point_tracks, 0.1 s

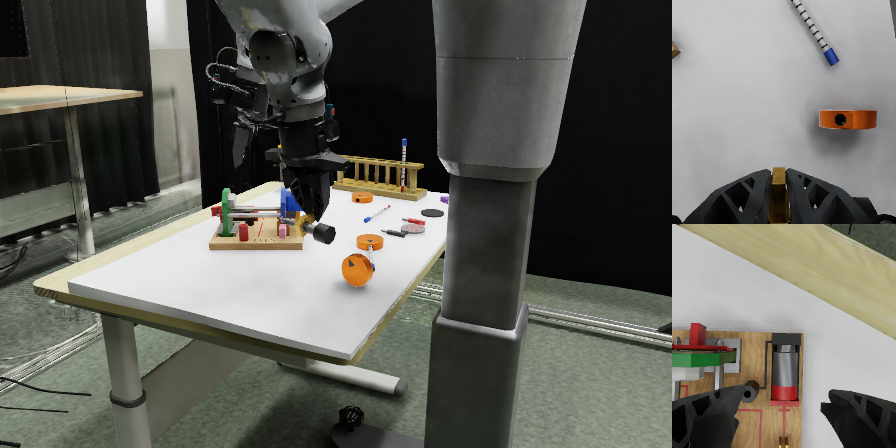R -190 -133 1144, -25 92 31, -2 -32 95, 49. L -37 -16 891, 11 89 44, 81 18 -55, 7. Camera 389, 0 -95 -32
0: (254.2, 100.0, 1.107)
1: (239.6, 162.2, 1.111)
2: (244.2, 154.9, 1.177)
10: (302.4, 141.6, 0.838)
11: (319.5, 215.6, 0.884)
12: (306.0, 212.8, 0.899)

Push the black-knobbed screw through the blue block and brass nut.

0: (254.1, 100.0, 1.107)
1: (239.6, 162.2, 1.111)
2: (244.2, 154.9, 1.177)
10: (292.7, 131.6, 0.830)
11: (314.5, 200.8, 0.892)
12: (304.0, 199.1, 0.902)
